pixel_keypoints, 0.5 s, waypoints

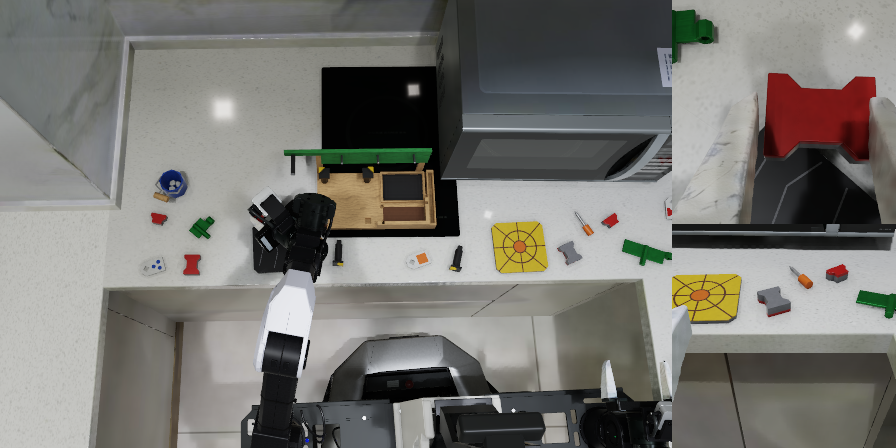R 549 260 1134, 1 -94 33, 100 2 3, 101. L -147 -24 1280, -56 -40 72, 72 -66 20, 44. Camera 1336, 0 -28 -96

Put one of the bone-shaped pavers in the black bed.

L537520496527466497518469506
